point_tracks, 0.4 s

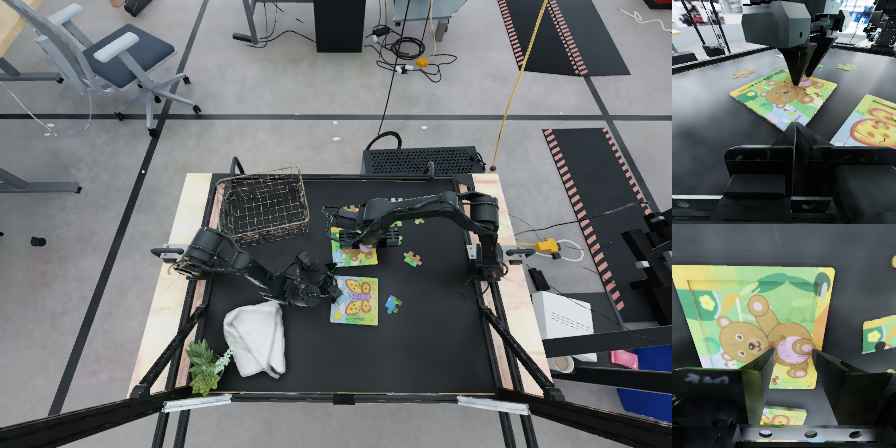R 103 77 944, 0 42 91, 100 -5 3, 43. L -7 140 923, 68 -40 61, 67 67 -31, 0. Camera 910, 0 -42 -91
0: (370.2, 232.7, 0.835)
1: (356.9, 246.8, 0.943)
2: (375.3, 246.0, 0.945)
10: (307.0, 285.1, 0.849)
11: (335.8, 267.9, 0.919)
12: (331.8, 263.7, 0.926)

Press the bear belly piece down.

0: (369.6, 231.1, 0.832)
1: (359.7, 245.3, 0.941)
2: (371.8, 244.7, 0.942)
10: (307.0, 285.0, 0.849)
11: (335.8, 267.9, 0.919)
12: (331.8, 263.6, 0.926)
